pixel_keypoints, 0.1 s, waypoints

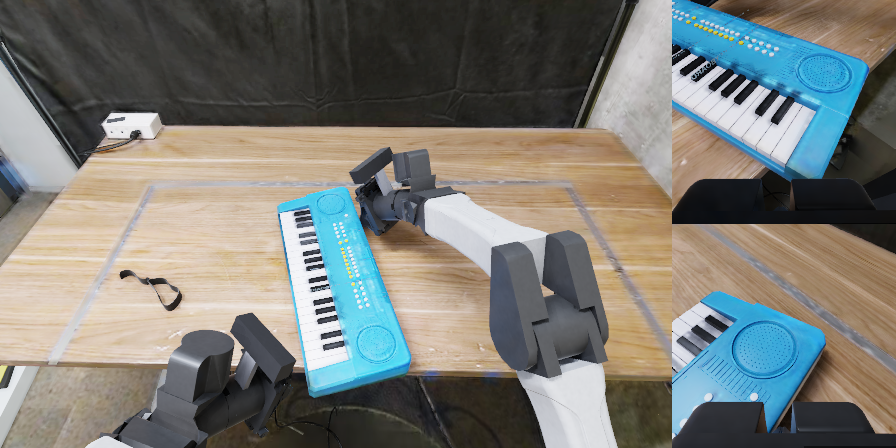R 61 -2 826, -58 -2 82, 68 -56 47, 0. L -77 259 588, 60 0 80, 69 51 -51, 0. Camera 621, -1 -69 -72

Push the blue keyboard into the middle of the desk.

R551509493507516487513508489 L385800500454757500446743500
